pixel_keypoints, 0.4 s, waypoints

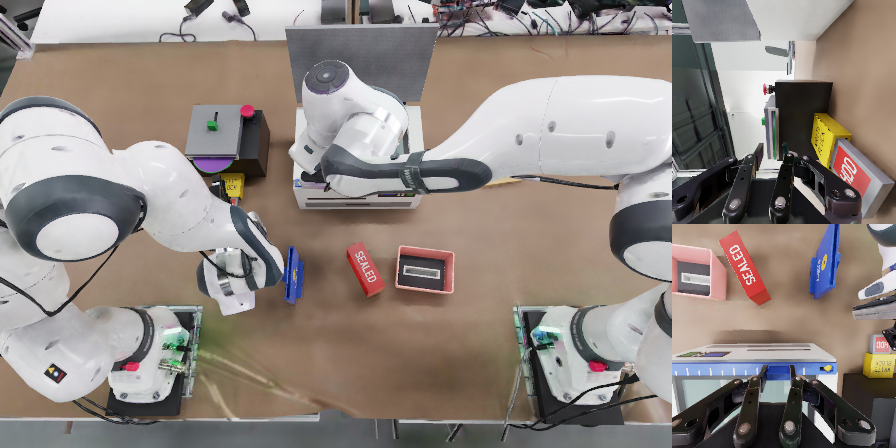R -6 -112 847, 2 32 95, -100 -1 3, 36. L -316 -111 918, -24 -92 32, 2 33 95, 31. Camera 938, -2 -32 -95

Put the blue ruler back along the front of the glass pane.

R496400513502436512493436511 L390499500387444496381433504
